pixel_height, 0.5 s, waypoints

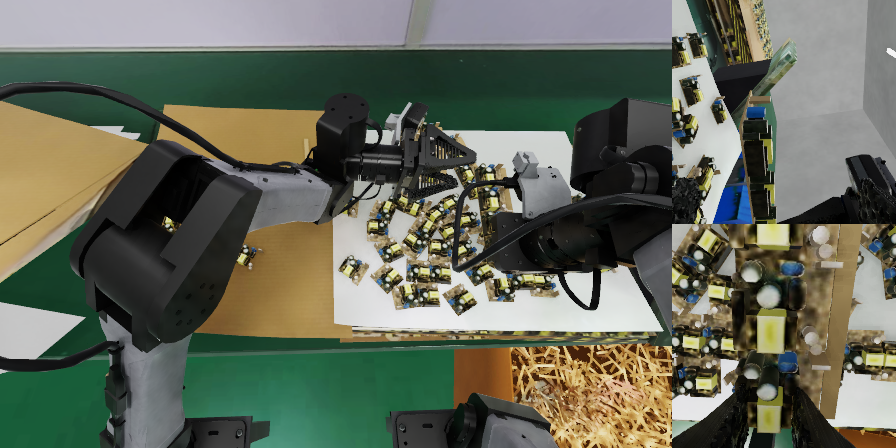R 231 407 186, -1 96 29, 100 2 -2, 23. L 184 384 309, 100 1 -10, -1 -98 -18, 78. Camera 523, 1 87 49, 100 -1 0

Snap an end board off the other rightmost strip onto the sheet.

R508254123502503497477 L457166137496495501501
